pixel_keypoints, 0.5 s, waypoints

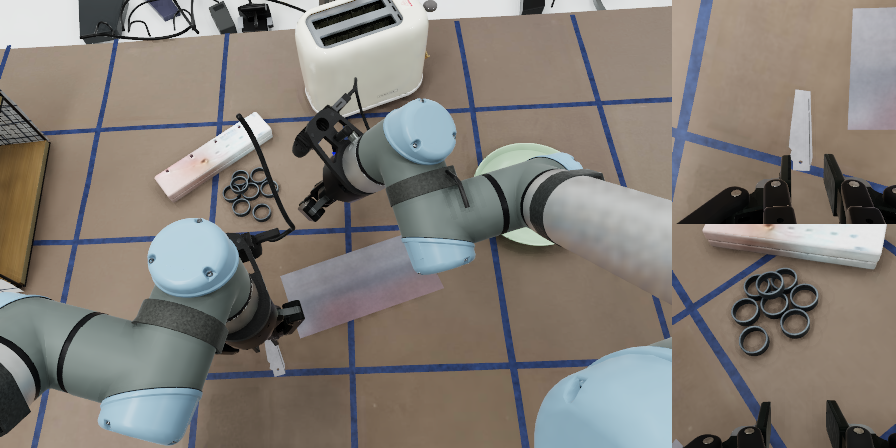R -36 -44 846, -43 20 88, 57 -70 43, 41. L -102 166 740, 6 43 90, 95 -31 8, 26. Camera 813, -6 -42 -90

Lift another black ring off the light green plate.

R607423455563462482596456464 L411640499445664499412681499
